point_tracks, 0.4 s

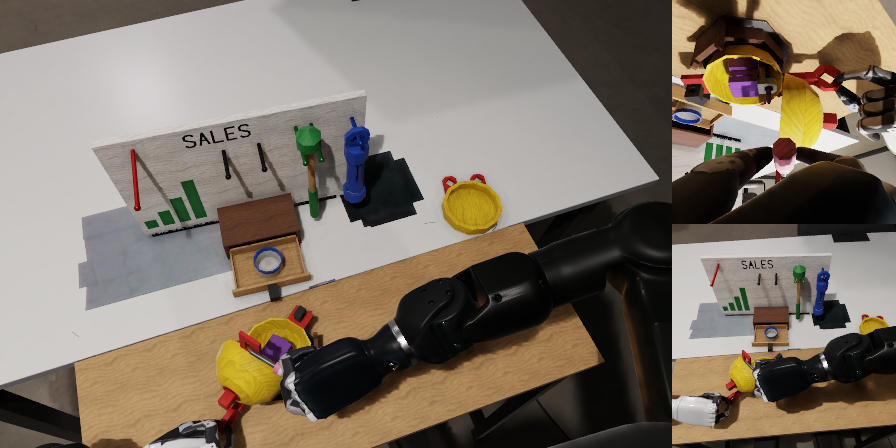R -60 191 691, -56 19 81, -50 70 -51, 14, tips -31 90 169, -32 130 175, -32 98 117, -52 101 114, -69 103 109. L -159 282 771, 41 -36 83, 87 42 -25, 7, tips -7 95 171, -7 128 182, 6 98 122, 25 101 123, 44 103 122. Camera 862, 0 -50 -87
0: (342.8, 379.1, 0.594)
1: (295.5, 363.9, 0.699)
2: (281.1, 386.2, 0.682)
3: (-0.031, 0.090, 0.169)
4: (-0.032, 0.130, 0.175)
5: (-0.032, 0.098, 0.117)
6: (-0.052, 0.101, 0.114)
7: (-0.069, 0.103, 0.109)
10: (166.4, 489.5, 0.671)
11: (231.6, 428.9, 0.767)
12: (215.6, 419.0, 0.774)
13: (-0.007, 0.095, 0.171)
14: (-0.007, 0.128, 0.182)
15: (0.006, 0.098, 0.122)
16: (0.025, 0.101, 0.123)
17: (0.044, 0.103, 0.122)

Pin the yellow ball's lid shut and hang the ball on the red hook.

0: (364.6, 346.5, 0.632)
1: (315.5, 338.2, 0.736)
2: (307.5, 350.4, 0.726)
4: (-0.032, 0.129, 0.175)
10: (166.5, 489.5, 0.671)
11: (229.4, 427.6, 0.768)
12: (217.7, 420.4, 0.773)
